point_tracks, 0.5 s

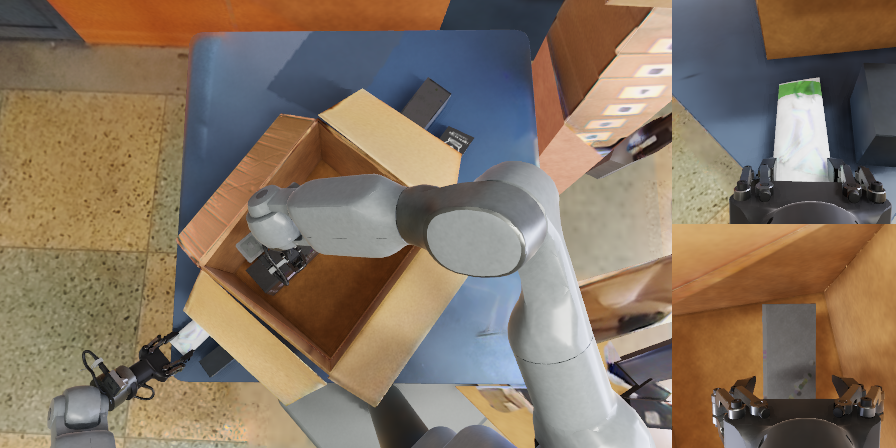R -121 62 990, -9 25 96, -67 -73 13, 89. L -367 289 1089, 47 -29 83, 68 72 -14, 53. Camera 1138, 0 -18 -98
0: (280.4, 240.1, 0.875)
1: (298.3, 269.5, 0.983)
2: (266.6, 234.0, 0.997)
10: (148.2, 367.8, 0.989)
11: (197.6, 351.5, 1.084)
12: (178.9, 329.5, 1.094)

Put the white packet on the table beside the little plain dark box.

0: (284.3, 246.4, 0.926)
1: (300.8, 273.8, 1.035)
2: (270.8, 239.6, 1.049)
10: (146.9, 368.2, 0.984)
11: (201.5, 357.5, 1.076)
12: (173.2, 324.1, 1.091)
